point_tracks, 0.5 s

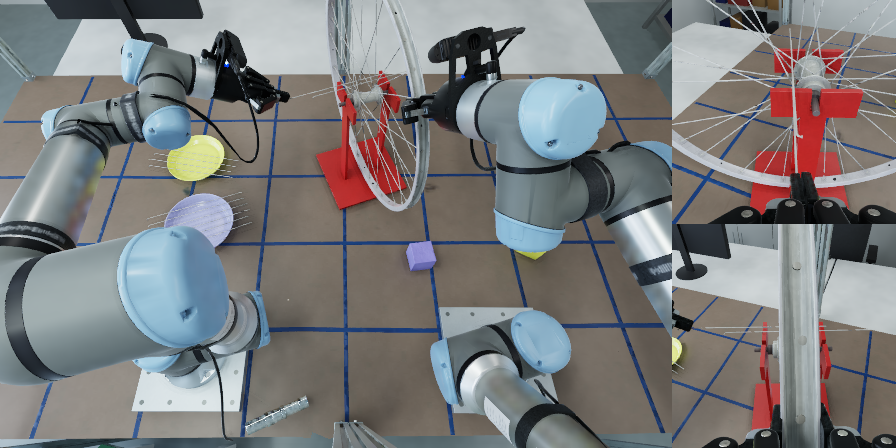R 143 -213 617, -26 -35 90, 94 -31 15, 24. L -121 -292 807, 78 -1 62, 36 83 -43, 4. Camera 942, 0 -46 -89
0: (456.7, 105.3, 0.508)
1: (406.2, 105.7, 0.613)
2: (429.1, 99.3, 0.620)
10: (232.8, 84.3, 0.732)
11: (284.9, 100.1, 0.802)
12: (281.8, 93.1, 0.812)

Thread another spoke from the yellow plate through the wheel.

0: (456.7, 105.5, 0.508)
1: (412.4, 104.1, 0.615)
2: (422.8, 101.2, 0.618)
10: (251.1, 79.3, 0.739)
11: (300.9, 95.0, 0.809)
12: (298.2, 89.2, 0.818)
